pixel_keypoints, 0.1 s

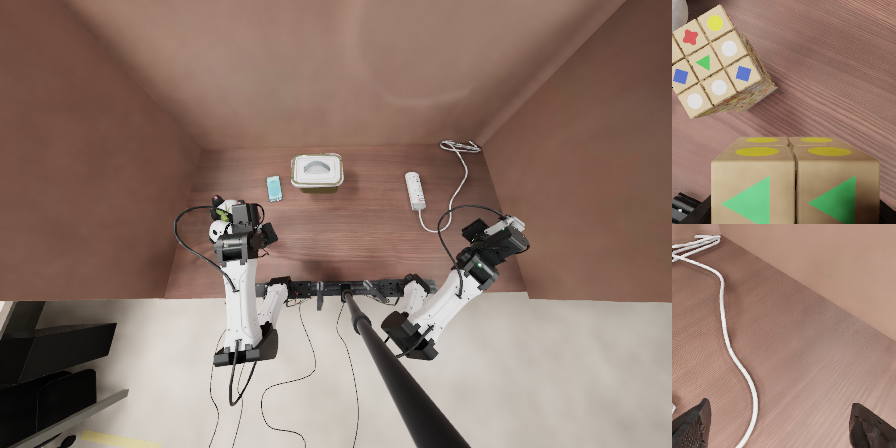R 505 14 633, 63 -40 66, 68 70 -22, 60. L -257 42 676, -17 -1 98, 89 -42 15, 49. Camera 891, 0 -30 -95

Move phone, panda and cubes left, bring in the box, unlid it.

R645531500638492502660520498 L416523501430511498417521502
